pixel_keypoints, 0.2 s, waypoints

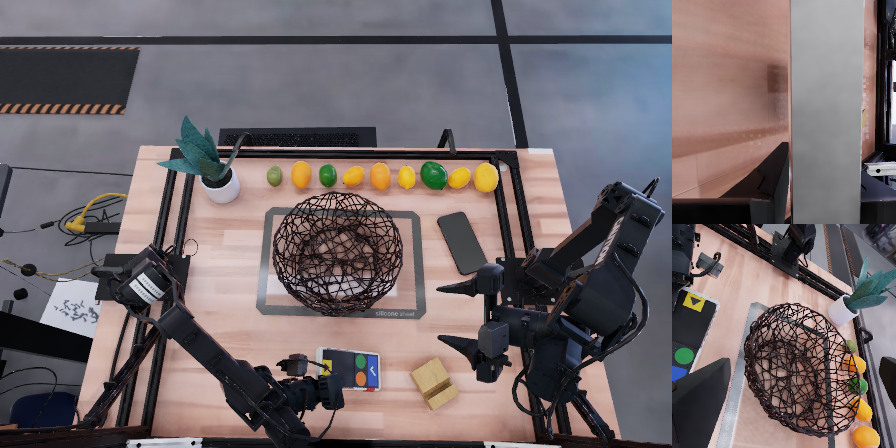R 181 150 692, -82 -5 57, -5 -99 -15, 79. L 4 345 888, 76 2 65, 62 -31 -72, 13. Camera 1038, 0 -41 -91

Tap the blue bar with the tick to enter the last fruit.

R685654500608678501608590500 L455761505505740510499740500
